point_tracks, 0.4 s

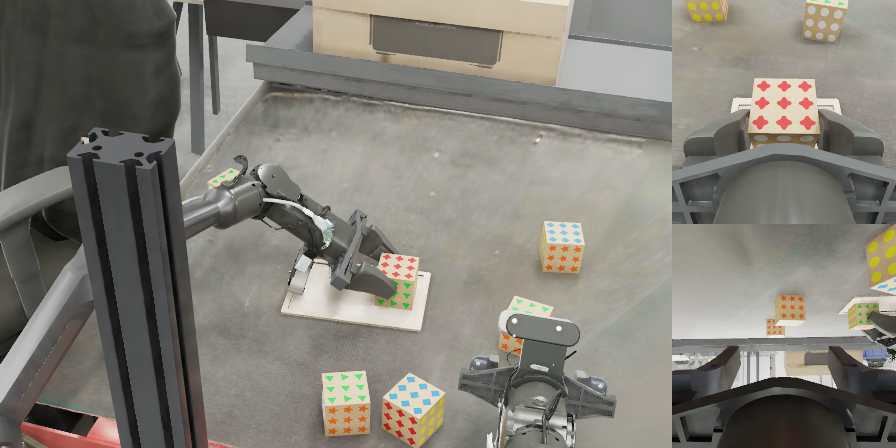R 227 170 1083, 20 -13 97, -97 -16 18, 86. L 77 72 1376, 81 54 20, -19 57 -80, 55. Camera 913, 0 -81 -59
0: (536.3, 407.0, 0.967)
1: (582.9, 382.7, 1.074)
2: (489.0, 365.5, 1.093)
10: (321.5, 228.8, 1.351)
11: (385.7, 290.3, 1.346)
12: (393.0, 258.4, 1.406)

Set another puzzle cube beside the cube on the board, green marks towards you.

0: (539.9, 297.7, 1.046)
1: (577.6, 297.7, 1.157)
2: (489.9, 287.0, 1.172)
10: (308.2, 215.0, 1.341)
11: (372.9, 278.6, 1.330)
12: (382.0, 242.8, 1.398)
